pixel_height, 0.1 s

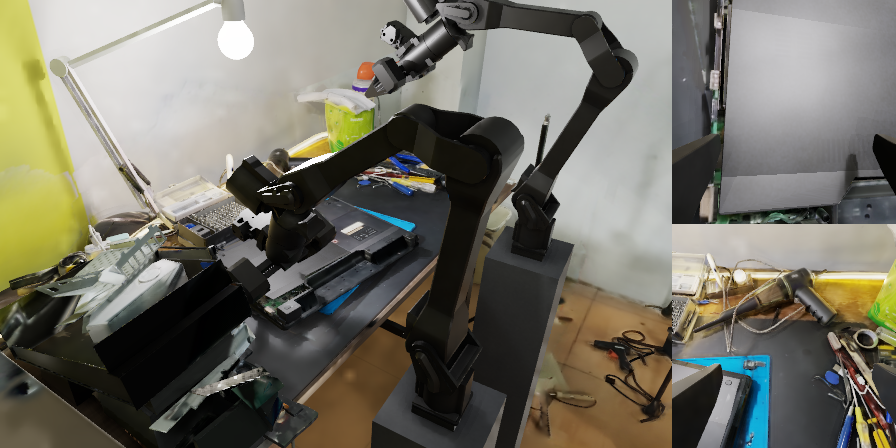R 92 325 1084, -63 68 38, 53 2 85, 86. L -96 531 729, -20 87 46, 69 -21 69, 86. Camera 594, 0 51 86, 100 0 0

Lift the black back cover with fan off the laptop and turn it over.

R381088270 L279262084501501500500
